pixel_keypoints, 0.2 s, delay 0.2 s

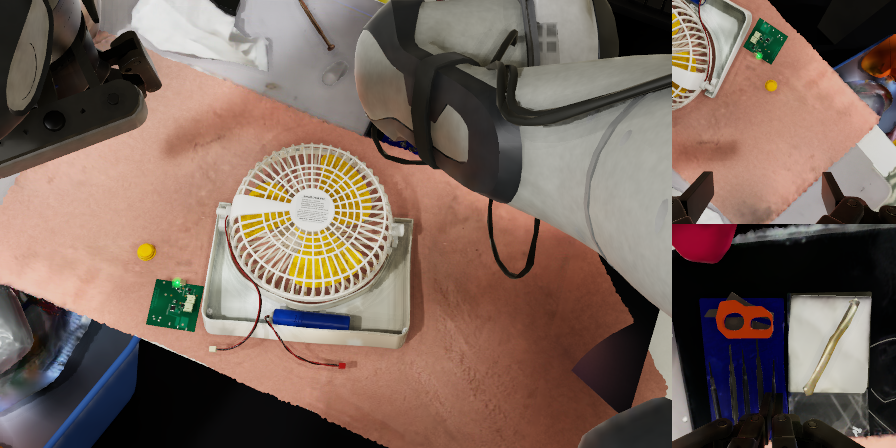R 121 -105 943, -4 35 94, 88 45 -13, 4. L -223 -82 790, -4 34 94, -91 37 -17, 88. Camera 867, 4 -34 -94

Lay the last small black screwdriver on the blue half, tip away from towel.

R637267499607346499624357500 L213257500193391500304329499
